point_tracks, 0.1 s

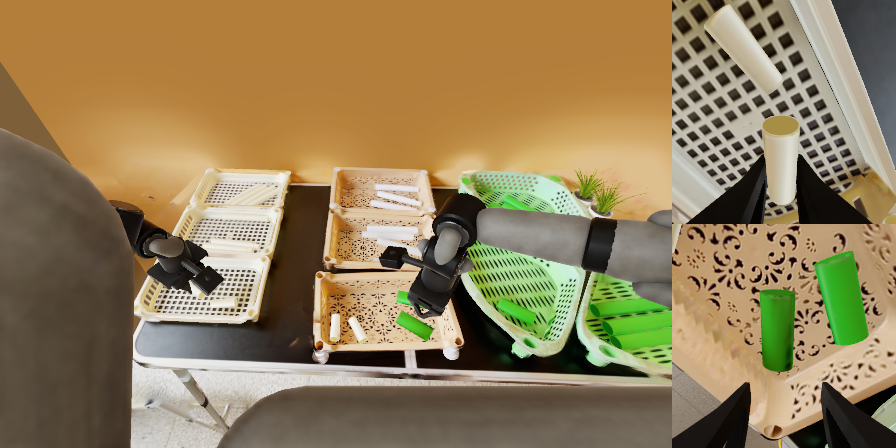R 180 162 660, -2 70 71, 56 -58 58, 44. L -317 138 730, 0 70 72, -53 61 -59, 18. Base. Camera 677, 0 -70 -72
0: (441.3, 268.9, 0.575)
1: (420.0, 317.3, 0.642)
2: (433.0, 294.0, 0.679)
10: (172.3, 252.0, 0.644)
11: (184.9, 293.0, 0.719)
12: (198.4, 280.6, 0.741)
base: (0.000, 0.000, 0.000)

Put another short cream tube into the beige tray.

0: (459.3, 263.5, 0.571)
1: (437.0, 313.0, 0.638)
2: (449.9, 289.6, 0.675)
10: (176.0, 246.4, 0.631)
11: (189.8, 287.7, 0.707)
12: (201.7, 277.0, 0.727)
base: (0.000, 0.000, 0.001)
